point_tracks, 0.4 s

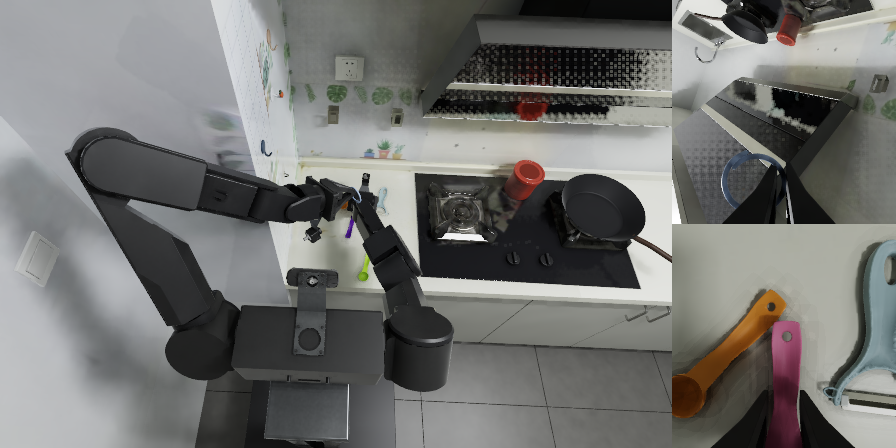R 97 -65 1484, 4 8 100, 99 13 -5, 20. L 31 -71 902, 79 -19 59, -60 -46 66, 6. Camera 1271, 1 -51 -86
0: (362.9, 202.2, 1.364)
1: (356.6, 205.9, 1.485)
2: (367.4, 207.3, 1.483)
10: (305.7, 200.8, 0.832)
11: (346.4, 190.2, 0.911)
12: (353.4, 194.8, 0.894)

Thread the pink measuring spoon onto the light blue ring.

0: (369.5, 198.5, 1.290)
1: (360.6, 201.0, 1.409)
2: (370.5, 200.5, 1.410)
10: (305.8, 200.9, 0.832)
11: (347.2, 190.8, 0.909)
12: (352.7, 194.4, 0.896)
